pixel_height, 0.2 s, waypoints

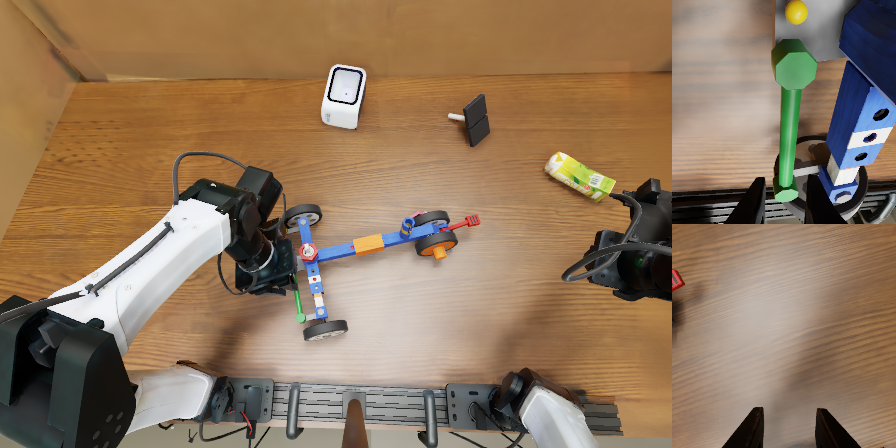R 349 519 150, 8 94 32, 96 1 -27, 27. L -119 647 149, 27 94 -23, 95 -22 23, 18. Camera 748, -4 92 38, 100 5 0

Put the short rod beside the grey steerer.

R600262229 L287282109504502499499
